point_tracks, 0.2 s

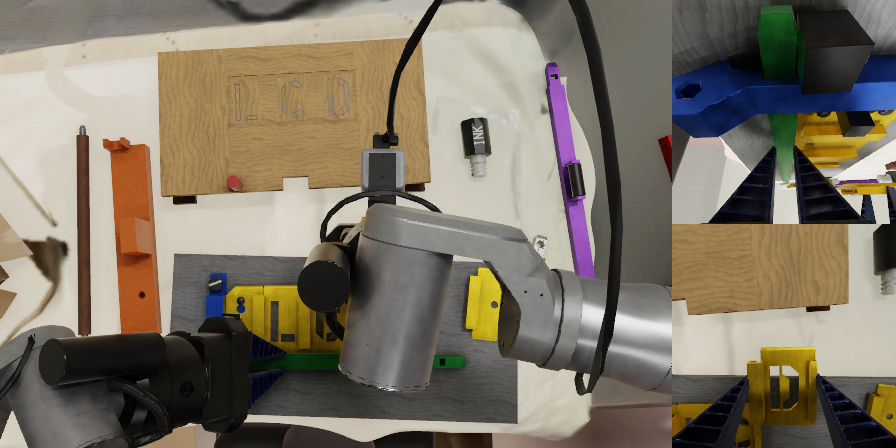R 52 21 702, 1 -16 99, 100 0 -2, 67. L -70 166 720, 52 8 85, 0 -100 9, 19. Camera 749, 3 -10 -100
0: (388.0, 265.0, 0.584)
1: (343.7, 241.8, 0.703)
2: (417.8, 241.6, 0.702)
10: (207.6, 376.2, 0.618)
11: (277.6, 345.9, 0.722)
12: (277.3, 379.0, 0.718)

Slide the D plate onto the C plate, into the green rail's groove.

0: (385.1, 267.0, 0.594)
1: (359.2, 244.3, 0.713)
2: (397.5, 244.0, 0.712)
10: (207.6, 376.1, 0.618)
11: (277.5, 353.9, 0.721)
12: (277.4, 370.9, 0.719)
